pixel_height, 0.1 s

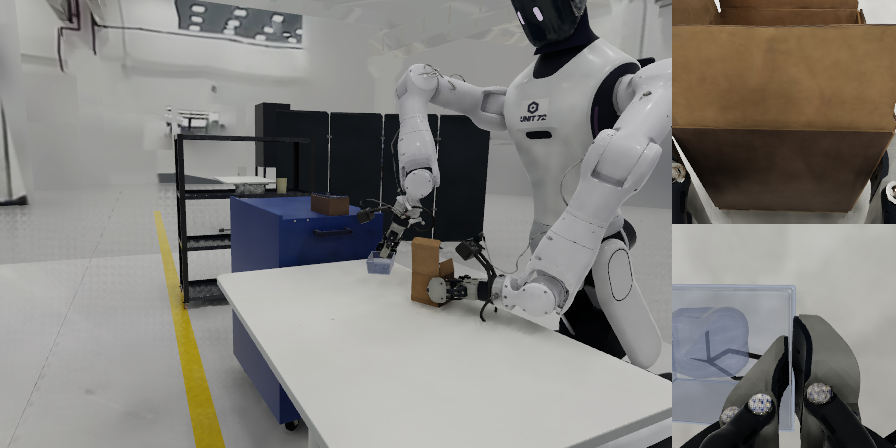R 147 306 1290, -38 91 15, 28 -4 96, 2. L 262 329 1072, -76 10 64, 64 0 76, 93. Camera 377, 0 16 99, 100 -1 0

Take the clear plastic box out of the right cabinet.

R385255071485500508498 L439285048500500500484
